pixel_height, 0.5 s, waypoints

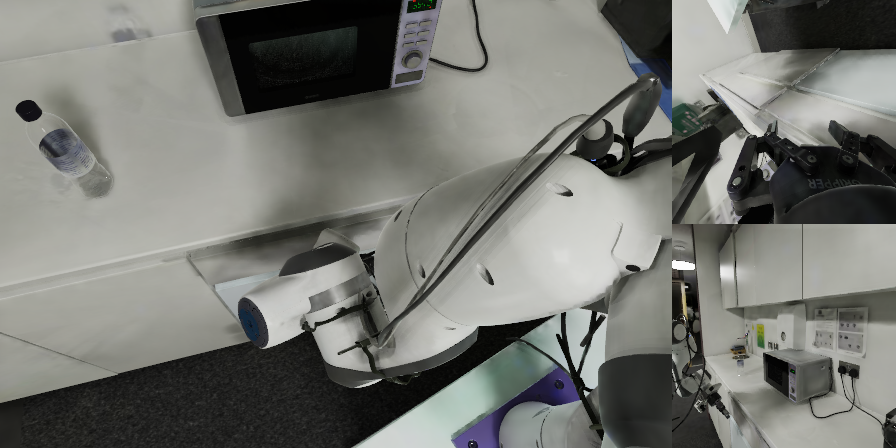R 87 750 330, 59 59 55, -73 69 4, 88. Camera 1118, -1 89 46, 100 1 0

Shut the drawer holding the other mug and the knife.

done
